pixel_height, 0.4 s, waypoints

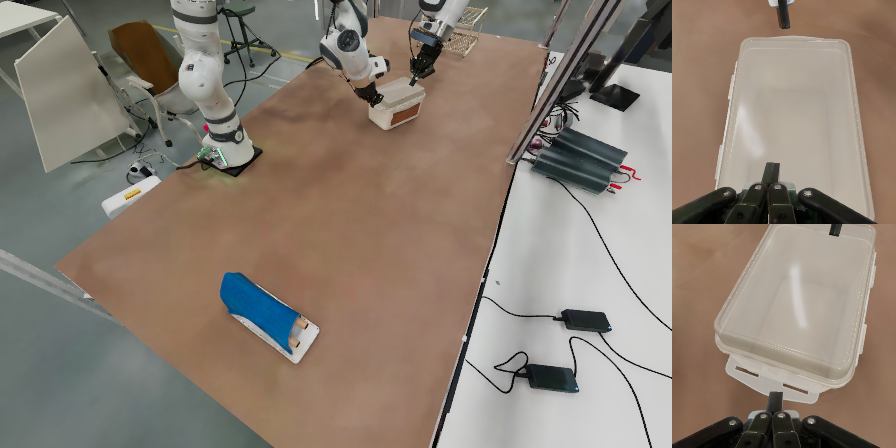R 135 650 1091, 32 84 43, 80 0 -61, 0. L 312 626 1206, -44 85 -30, -57 -1 82, 0. Camera 773, -2 81 59, 100 3 0

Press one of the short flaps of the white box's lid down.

R371107101499511500499 L412085136501500499500
